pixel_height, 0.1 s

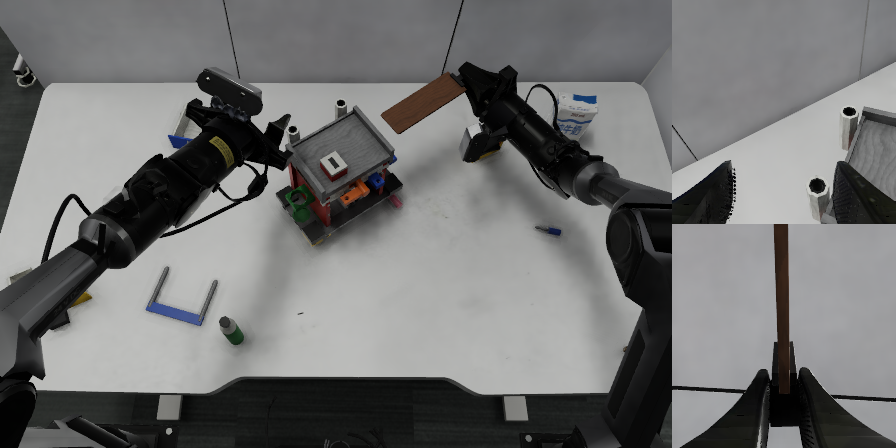R 207 657 574, -58 1 82, -6 -100 -3, 14. L -97 582 444, 37 46 81, 87 15 -48, 51. Camera 840, 0 90 43, 100 0 0

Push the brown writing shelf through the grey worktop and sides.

R461085156496501505486 L252111263516507501499
